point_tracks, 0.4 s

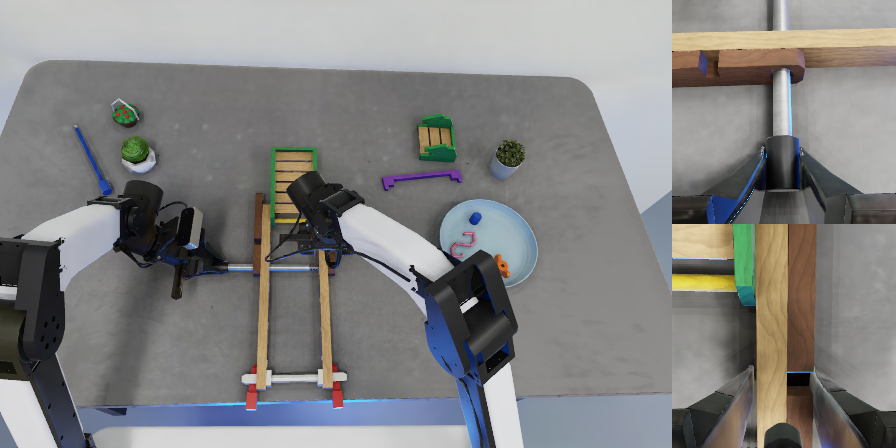R -21 42 919, -7 23 97, 100 -1 8, 32. L -221 78 881, 64 36 68, 2 87 -48, 20. Camera 842, 8 -48 -88
0: (329.1, 232.6, 0.803)
1: (311.9, 245.9, 0.917)
2: (338.9, 245.6, 0.921)
10: (159.6, 244.6, 0.800)
11: (216.4, 275.7, 0.872)
12: (218.4, 256.1, 0.891)

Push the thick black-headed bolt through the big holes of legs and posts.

0: (329.1, 232.7, 0.803)
1: (311.3, 246.3, 0.916)
2: (337.9, 246.1, 0.921)
10: (165.1, 244.9, 0.804)
11: (221.9, 271.2, 0.879)
12: (222.9, 261.4, 0.889)
